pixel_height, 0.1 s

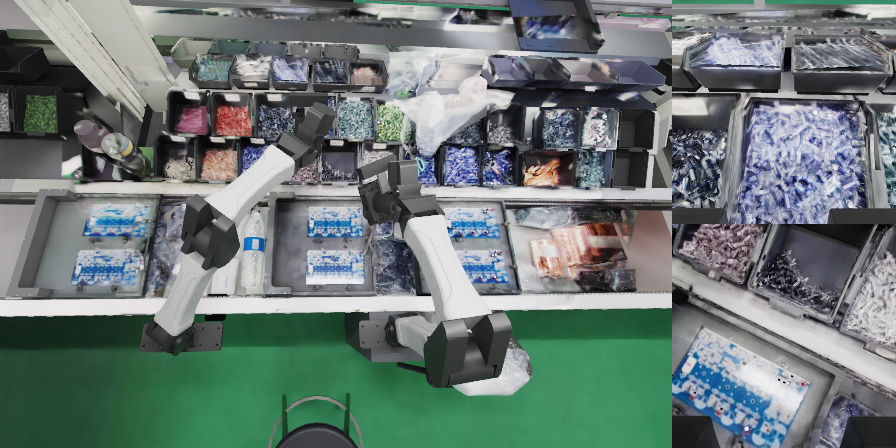R 136 738 270, -33 84 44, 88 10 47, 24. L -31 743 516, -4 53 85, 100 1 5, 15. Camera 956, 6 95 31, 100 -6 0

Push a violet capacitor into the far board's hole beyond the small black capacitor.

R370214232514482503499 L311132218501500499500
